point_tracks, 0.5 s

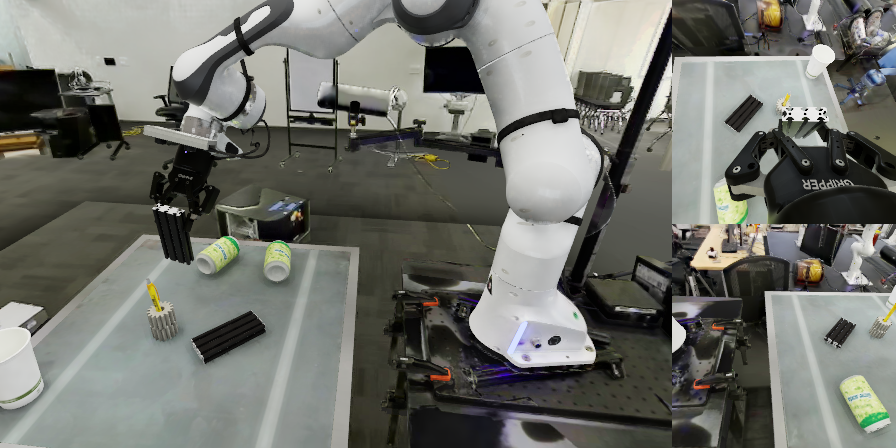R -335 0 764, -27 96 -11, -95 -25 16, 62. Camera 573, 1 -88 -47
0: (191.3, 169.2, 0.778)
1: (190.8, 229.0, 0.757)
2: (155.8, 219.2, 0.771)

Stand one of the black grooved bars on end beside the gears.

0: (203.2, 200.0, 0.824)
1: (190.6, 253.5, 0.790)
2: (175.2, 249.1, 0.802)
